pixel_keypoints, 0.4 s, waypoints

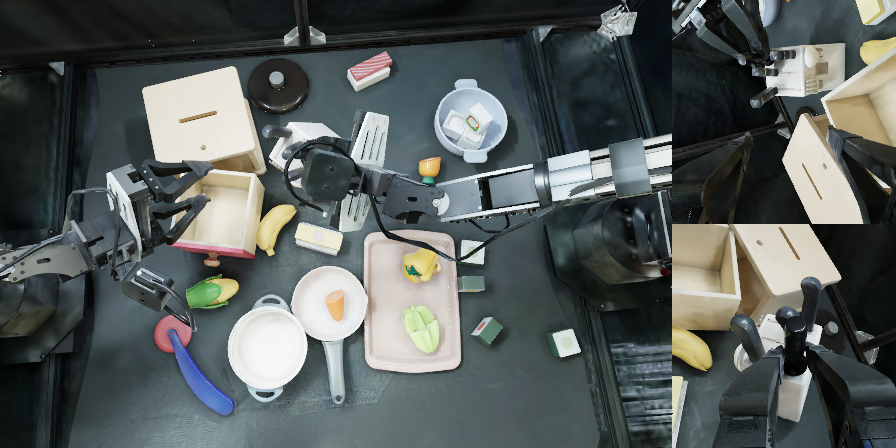R -37 -97 600, -73 -35 59, 23 -93 -27, 14. L -174 -50 561, 73 -40 55, -31 52 79, 60. Camera 714, 1 -24 -97

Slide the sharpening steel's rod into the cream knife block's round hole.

R541434509473413509477382511 L274498500366466497370416503
